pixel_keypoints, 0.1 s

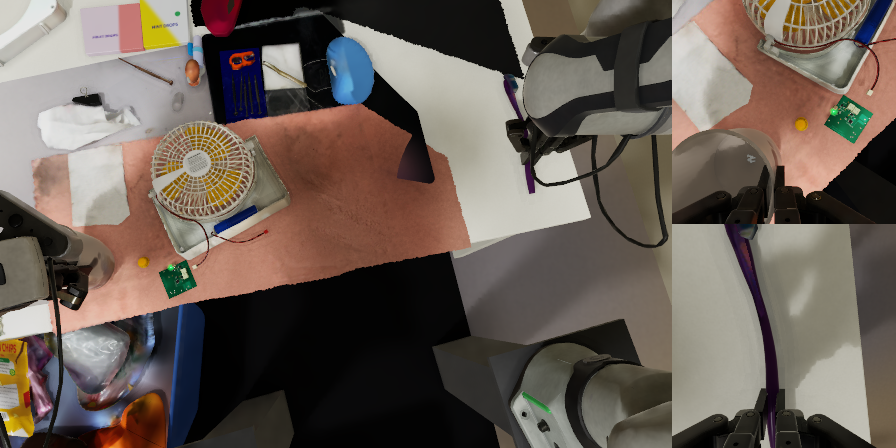R 321 -111 765, -1 40 92, 100 2 0, 10. L -361 66 651, 9 3 100, 86 51 -10, 7. Camera 756, 0 -18 -98

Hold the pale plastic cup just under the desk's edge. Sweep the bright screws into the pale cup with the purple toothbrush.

R726336500687402500699403500 L179579504251575504240565503
